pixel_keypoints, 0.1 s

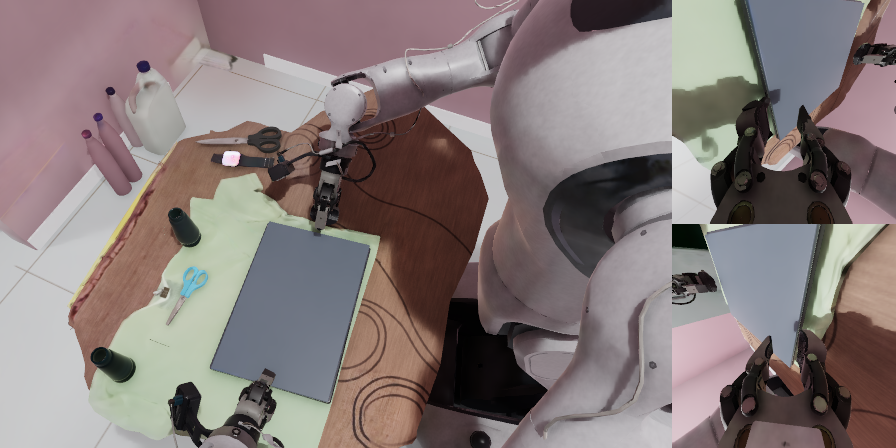R -31 -1 980, -22 94 27, 10 -25 96, 35. L -122 278 812, 15 -25 96, 27 -92 -28, 35. Camera 905, 0 -51 -86

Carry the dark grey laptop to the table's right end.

R498416501484503504487495498 L407809502434722503427758501
